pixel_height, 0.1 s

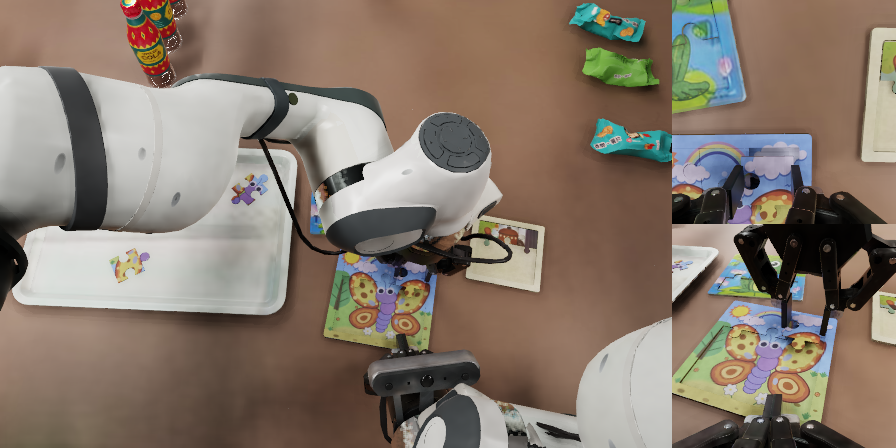R 80 841 204, -8 64 76, 99 1 10, 0. L 101 837 315, -1 100 0, 98 1 -19, 41. Camera 861, -1 91 42, 100 1 0

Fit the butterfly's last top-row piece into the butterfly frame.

R406351002499502499500 L416270020500500500460
